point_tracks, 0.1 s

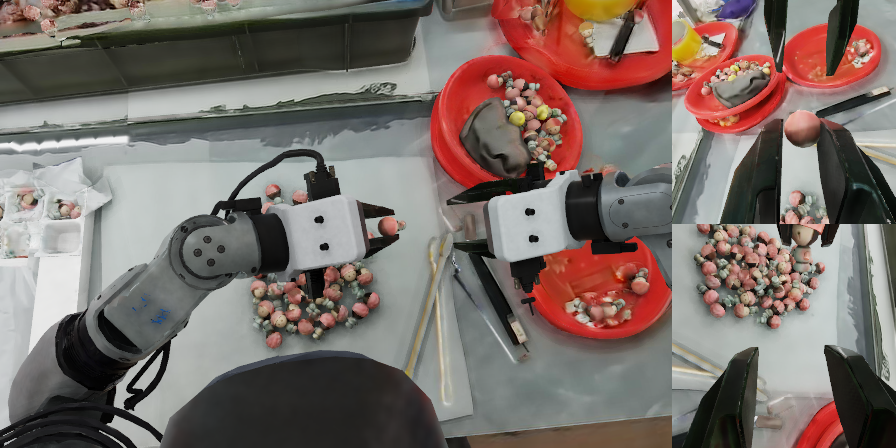R 119 -2 541, -74 8 67, -15 -99 -4, 35. L 45 3 524, 88 -12 46, 15 99 -5, 17. Camera 675, 0 -30 -95
0: (594.8, 209.3, 0.460)
1: (466.3, 250.8, 0.542)
2: (458.3, 193.2, 0.540)
10: (261.4, 244.6, 0.469)
11: (388.6, 247.2, 0.523)
12: (382.2, 207.4, 0.525)

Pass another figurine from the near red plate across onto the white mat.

0: (610.0, 219.9, 0.459)
1: (482.5, 257.2, 0.546)
2: (473.3, 199.7, 0.541)
10: (244.9, 253.0, 0.472)
11: (370.5, 244.6, 0.528)
12: (366.6, 223.3, 0.530)
